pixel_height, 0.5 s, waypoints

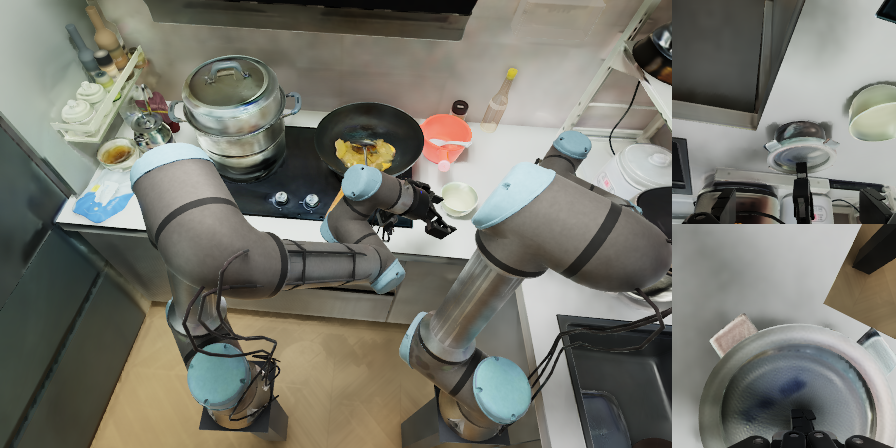R 548 947 637, 0 100 0, -94 0 -35, 1. L 288 810 555, 77 62 16, -20 0 98, 87. Camera 1031, 1 84 55, 100 -1 0

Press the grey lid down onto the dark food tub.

R518222074500500500499 L447216221500500500501
